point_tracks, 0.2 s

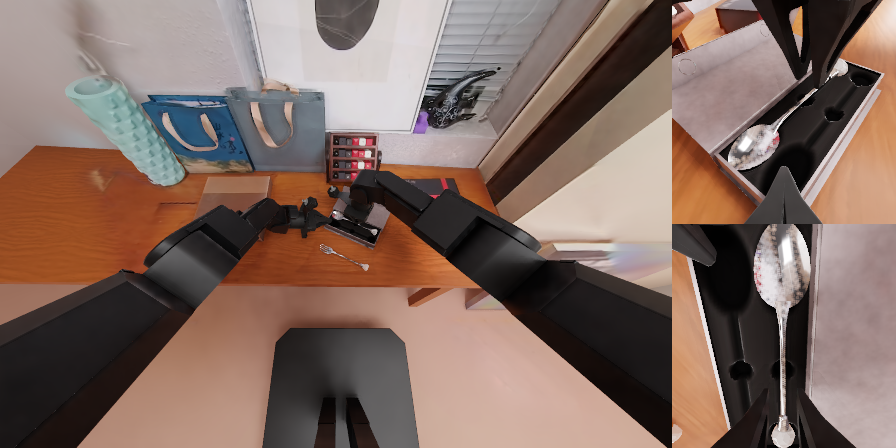R 71 -15 700, -1 51 86, 46 -76 45, 17. L -25 -10 717, 90 3 43, 21 85 -49, 0. Base. Camera 649, 1 -50 -86
0: (362.1, 196.9, 0.596)
1: (355.4, 223.8, 0.691)
2: (360.1, 215.2, 0.708)
10: (293.2, 219.7, 0.664)
11: (329.0, 223.7, 0.712)
12: (327.9, 218.6, 0.721)
base: (0.000, 0.000, 0.000)

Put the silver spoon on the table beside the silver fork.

0: (361.3, 198.8, 0.601)
1: (354.6, 225.3, 0.696)
2: (359.4, 216.4, 0.714)
10: (293.1, 221.2, 0.666)
11: (328.6, 225.5, 0.715)
12: (327.5, 220.5, 0.725)
